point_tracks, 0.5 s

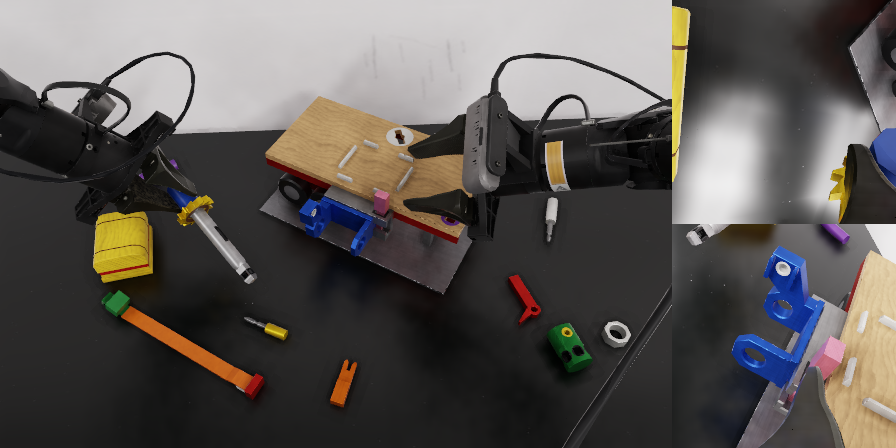R 88 -50 592, -82 6 56, 13 -95 30, 55. L -177 -34 625, 60 31 74, 70 -66 -28, 21. Camera 567, -3 -62 -78
0: (535.0, 162.3, 0.524)
1: (416.1, 209.9, 0.581)
2: (422.0, 144.5, 0.603)
10: (77.8, 149.4, 0.536)
11: (189.6, 180.9, 0.619)
12: (167.2, 205.5, 0.631)

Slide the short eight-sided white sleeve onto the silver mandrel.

0: (534.9, 162.2, 0.524)
1: (416.0, 210.4, 0.581)
2: (421.9, 143.9, 0.603)
10: (76.9, 144.7, 0.572)
11: (184.2, 169.6, 0.652)
12: (177.5, 184.8, 0.656)
